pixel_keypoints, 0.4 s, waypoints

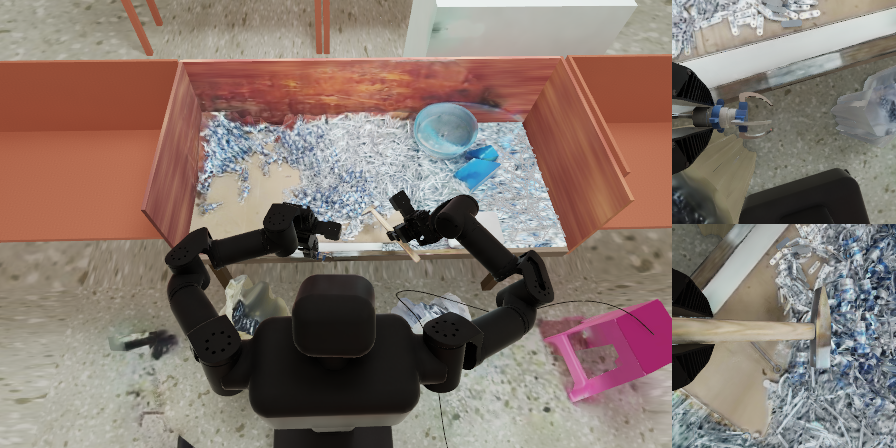R 197 29 1330, -30 10 95, 78 -54 30, 22. L -78 96 1321, 15 54 83, -28 83 -49, 18. Camera 1251, 1 -50 -87

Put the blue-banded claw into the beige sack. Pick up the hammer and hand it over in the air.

R565514492547515497552511491 L457538491464566496466559489
